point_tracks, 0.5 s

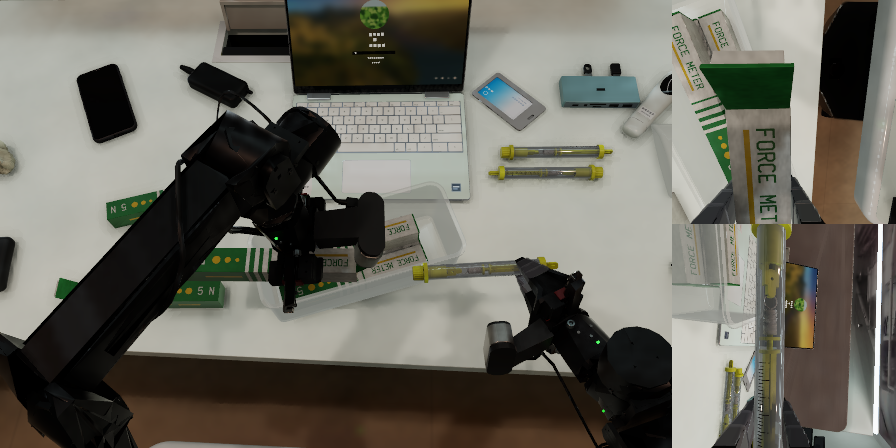R 231 56 733, -41 -70 58, -11 -59 -80, 17. L -31 46 730, 24 45 86, -3 89 -46, 32. Camera 850, -7 -45 -89
0: (589.1, 350.1, 0.663)
1: (522.4, 277.3, 0.748)
2: (526.7, 261.2, 0.718)
10: (279.8, 216.3, 0.627)
11: (309.8, 281.8, 0.718)
12: (311.9, 242.9, 0.742)

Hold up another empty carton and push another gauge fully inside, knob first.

0: (571.0, 357.1, 0.662)
1: (511.6, 272.2, 0.730)
2: (515.0, 264.0, 0.710)
10: (279.3, 216.3, 0.627)
11: (309.2, 280.0, 0.719)
12: (311.1, 244.7, 0.741)
